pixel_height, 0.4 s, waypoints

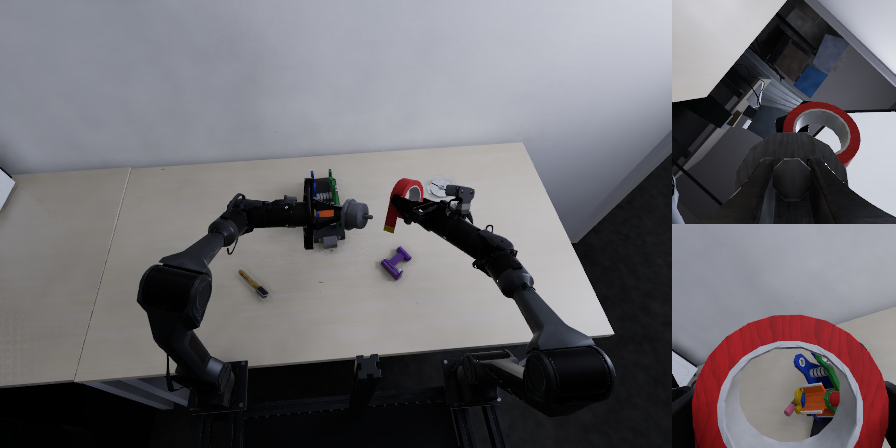R 161 702 511, -65 21 73, 66 62 42, 92. L 0 732 499, 96 21 17, 3 -72 69, 19. Camera 1005, -1 84 54, 100 1 0

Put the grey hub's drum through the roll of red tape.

R379220304497473510459 L338213273500500500481
